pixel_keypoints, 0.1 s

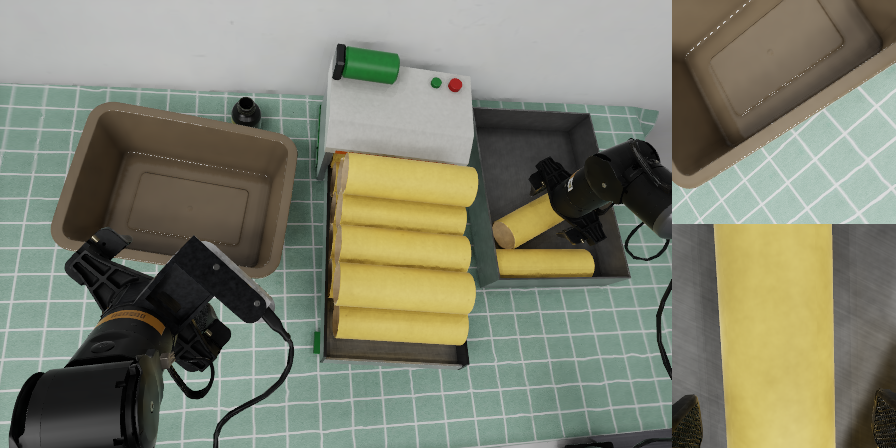R 357 -20 786, 6 22 97, 47 85 -22, 74. L -175 58 483, -17 -23 96, 67 69 28, 99. Camera 733, 17 -32 -93

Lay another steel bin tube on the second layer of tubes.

R737458534690449529722523529 L302665500374642501280524499
